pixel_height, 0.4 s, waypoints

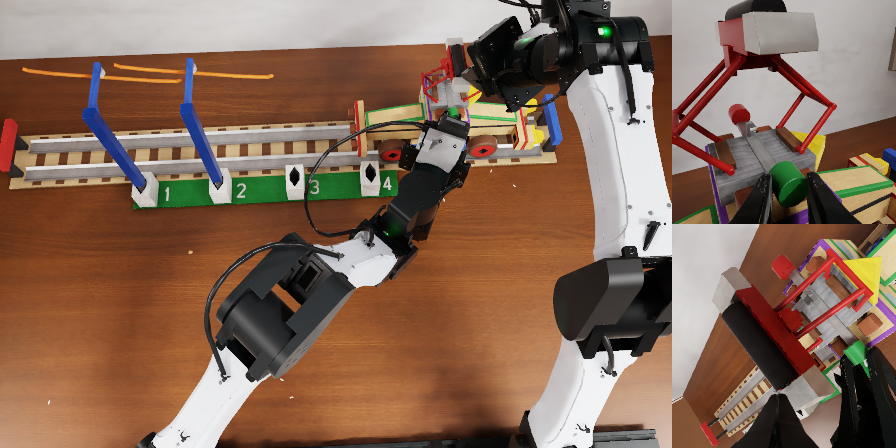R 185 640 485, -41 78 47, 52 62 -58, 0. L 174 738 469, 37 -5 93, 93 -1 -37, 18. Camera 899, 0 93 37, 100 0 0

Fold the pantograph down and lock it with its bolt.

R467093218490502496500 L450121161500500500494
